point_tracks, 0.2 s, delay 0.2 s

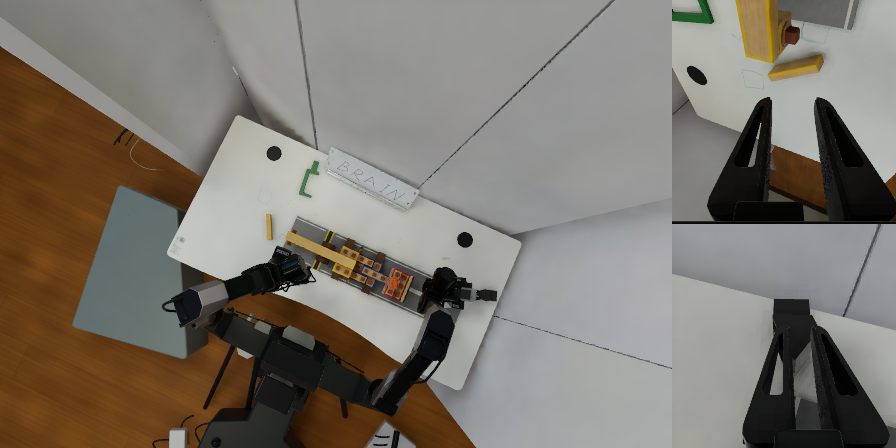R 493 248 1325, 96 14 24, -12 99 -11, 18. L -174 99 1224, 3 -32 95, -39 87 30, 31. Camera 1430, 0 -11 -99
0: (446.7, 291.6, 1.296)
1: (477.7, 289.5, 1.327)
2: (476.8, 300.5, 1.323)
10: (275.2, 270.9, 1.110)
11: (279.2, 261.4, 1.231)
12: (284.7, 248.0, 1.216)

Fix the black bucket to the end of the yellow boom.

0: (446.7, 291.6, 1.296)
1: (477.6, 289.5, 1.327)
2: (476.8, 300.3, 1.323)
10: (267.8, 263.7, 1.112)
11: (273.6, 257.6, 1.235)
12: (274.6, 243.0, 1.222)
